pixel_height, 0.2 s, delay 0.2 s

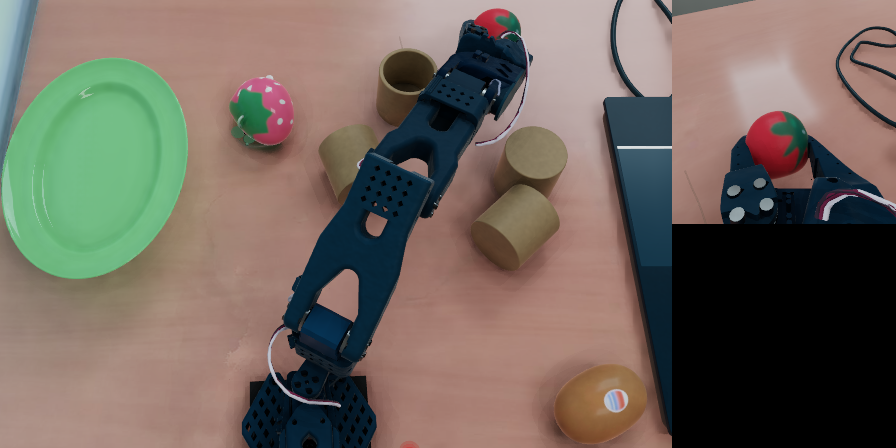R 167 594 508, 42 48 77, 88 0 -48, 42. Camera 650, 0 89 45, 100 0 0

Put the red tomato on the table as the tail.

R486054022502497499488
